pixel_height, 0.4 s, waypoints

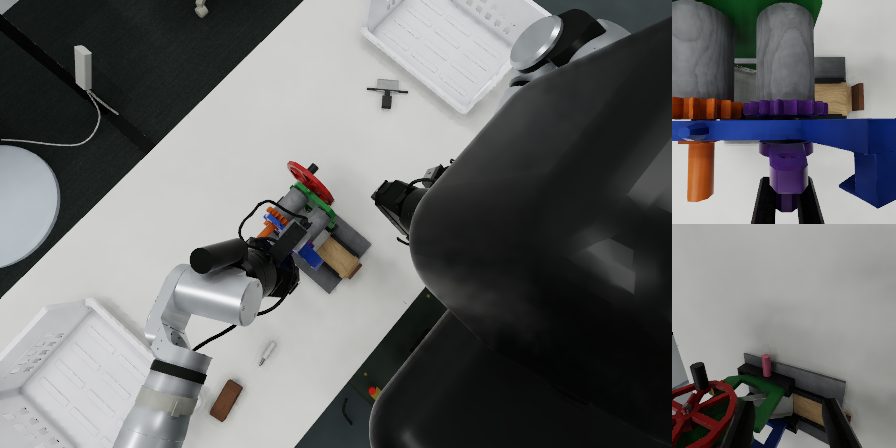R 103 791 191, -39 87 32, 66 50 -56, 53. L -110 771 78, 26 92 29, 76 0 -65, 16. Camera 932, 0 98 19, 100 0 0

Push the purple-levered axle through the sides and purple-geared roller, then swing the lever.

R385207142500500500499 L282258161500500500484
